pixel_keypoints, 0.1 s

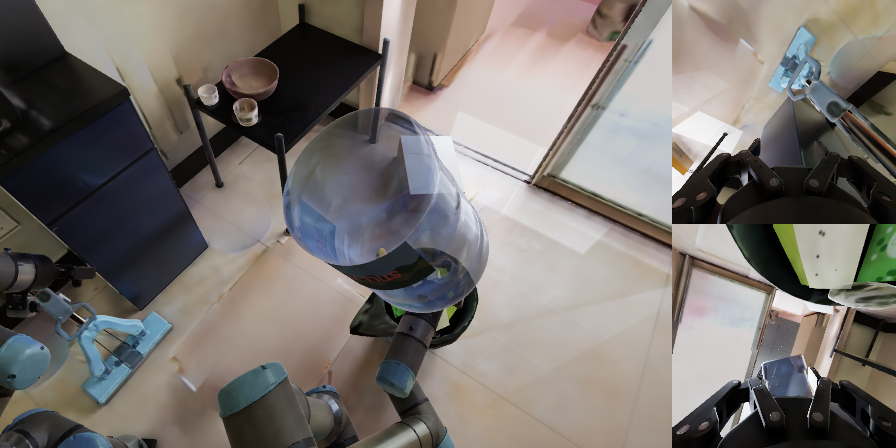R 261 93 959, 46 -75 48, -85 -22 48, 68. L -620 115 950, 1 12 99, -100 -3 1, 88. Camera 1278, 0 -55 -83

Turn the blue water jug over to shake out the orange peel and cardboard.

R589620504616563519597555496
